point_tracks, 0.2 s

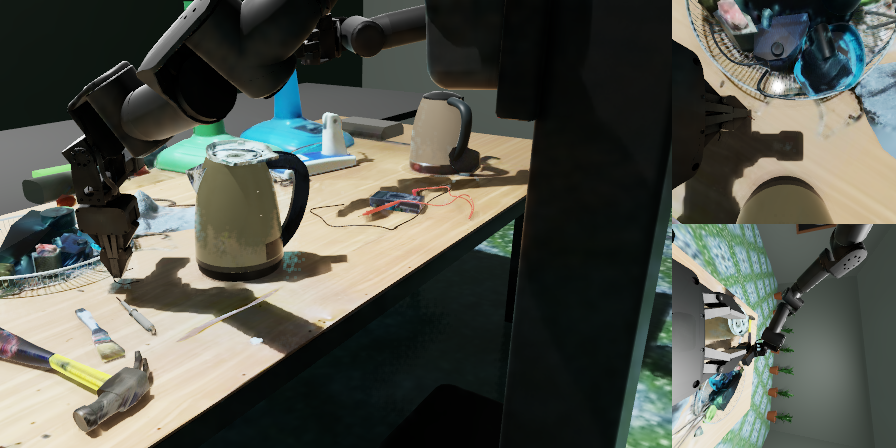R -116 -329 1187, -43 38 -82, -90 -15 41, 49. L -358 70 1024, 0 89 46, 100 3 -6, 0. Camera 436, 0 -94 -33
0: (304.8, 42.4, 1.286)
1: (290.9, 52.1, 1.173)
2: (259.7, 50.8, 1.201)
10: (105.9, 200.7, 0.968)
11: (124.7, 266.8, 1.023)
12: (112.6, 266.4, 1.025)

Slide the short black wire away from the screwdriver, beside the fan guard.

0: (304.8, 42.3, 1.286)
1: (291.1, 52.1, 1.173)
2: (259.5, 50.8, 1.202)
10: (113.2, 199.0, 0.978)
11: (129.8, 263.8, 1.036)
12: (117.4, 264.3, 1.033)
